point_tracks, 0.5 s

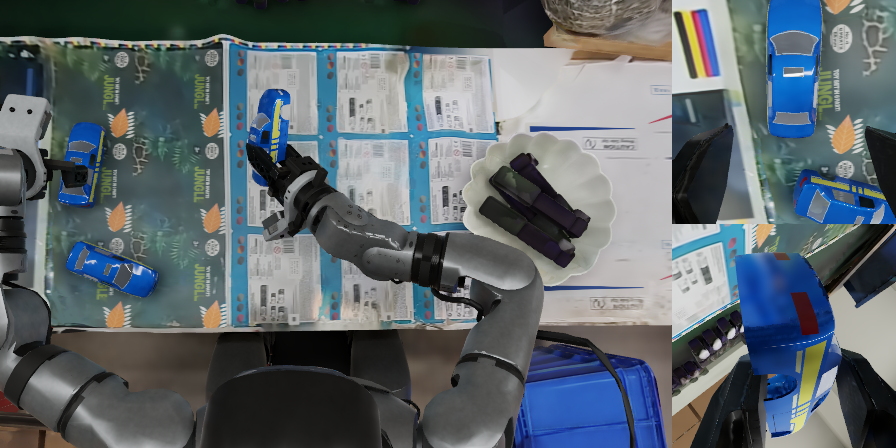R -95 -100 758, -61 -63 49, -71 14 -69, 35. L -375 -70 764, -4 -11 99, 99 12 5, 73. Camera 872, 5 -12 -99
0: (317.8, 203.5, 0.700)
1: (280.3, 147.0, 0.777)
2: (247.1, 149.2, 0.739)
10: (6.8, 173.7, 0.645)
11: (89.7, 175.7, 0.767)
12: (18.8, 167.3, 0.761)

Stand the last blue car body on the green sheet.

0: (318.3, 203.6, 0.698)
1: (269.4, 147.4, 0.762)
2: (257.4, 148.4, 0.748)
10: (6.8, 173.7, 0.645)
11: (90.0, 175.7, 0.767)
12: (18.4, 167.2, 0.761)
